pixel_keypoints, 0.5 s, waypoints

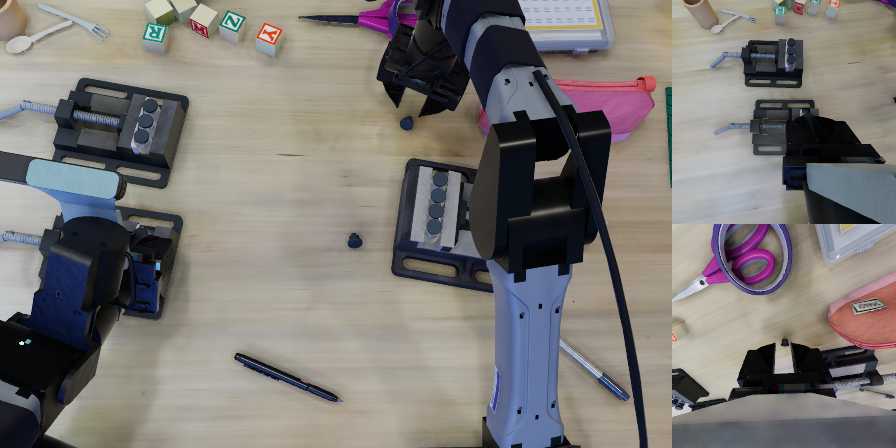R 103 -165 939, -8 28 96, 92 39 -4, 32. L -227 13 819, 5 -42 90, 99 16 2, 15. Camera 859, 7 -33 -94

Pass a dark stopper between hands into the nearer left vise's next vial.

R593259519556319516594342515 L268593491328517491283506491
